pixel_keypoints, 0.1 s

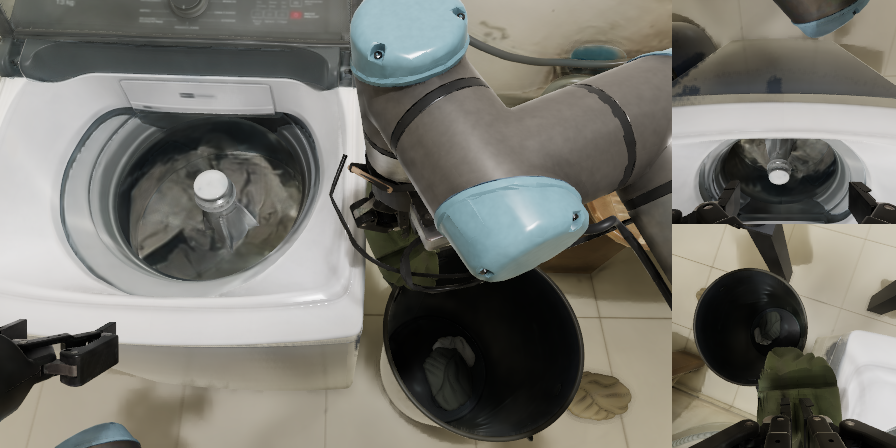R 90 1 580, 14 40 91, -94 34 -1, 10. L -278 111 493, 1 -8 100, -100 -3 1, 88. Camera 1575, 0 -41 -91

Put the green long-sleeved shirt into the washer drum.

R474353360493432398477443395 L151726500184656500286661500
